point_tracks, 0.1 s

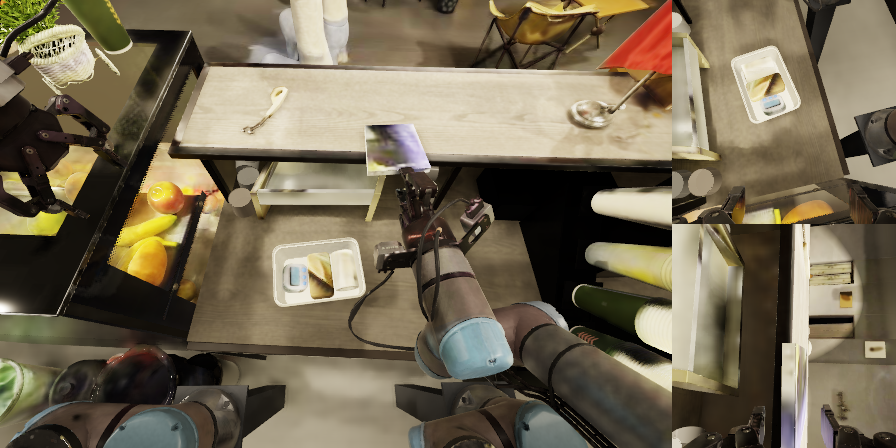R 129 -77 522, -12 -76 64, -2 -64 -77, 48. L -329 -48 395, 28 51 81, -25 86 -45, 83. Camera 747, 0 -46 -89
0: (425.5, 233.2, 0.446)
1: (402.1, 195.9, 0.548)
2: (408.2, 168.5, 0.496)
10: (-4.4, 122.1, 0.298)
11: (79.6, 221.4, 0.372)
12: (125.0, 162.7, 0.418)

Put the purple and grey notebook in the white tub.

0: (421.1, 222.6, 0.462)
1: (399.2, 188.2, 0.564)
2: (404.7, 160.9, 0.512)
10: (-4.5, 122.2, 0.297)
11: (79.6, 221.5, 0.372)
12: (124.9, 162.8, 0.418)
